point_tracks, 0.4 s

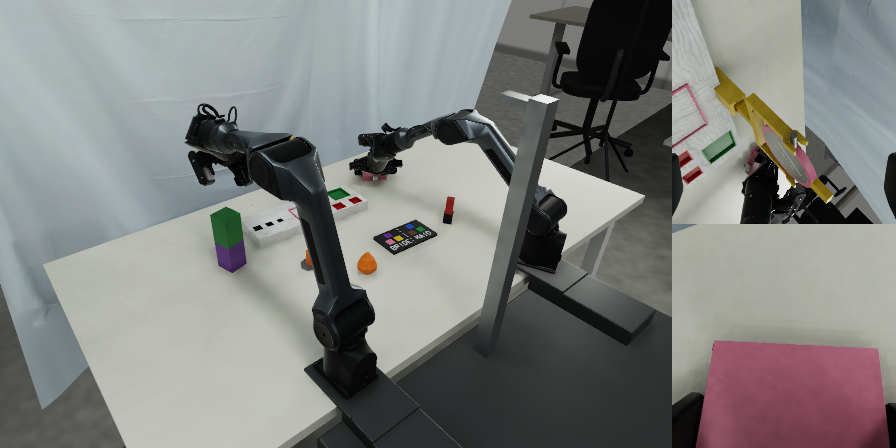R 118 -169 1560, -7 21 98, 100 -5 8, 80. L -217 -154 1155, 19 10 98, -41 -90 17, 95. Camera 722, 0 -84 -54
0: (378.3, 159.2, 1.443)
1: (357.3, 172.5, 1.556)
2: (387.8, 171.1, 1.564)
10: (224.3, 146.8, 1.038)
11: (236.2, 138.7, 1.165)
12: (254.3, 180.8, 1.145)

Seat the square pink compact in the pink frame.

0: (381.4, 151.5, 1.401)
1: (361.0, 166.1, 1.514)
2: (388.6, 164.3, 1.522)
10: (224.4, 146.8, 1.038)
11: (236.2, 138.5, 1.165)
12: (254.3, 180.9, 1.145)
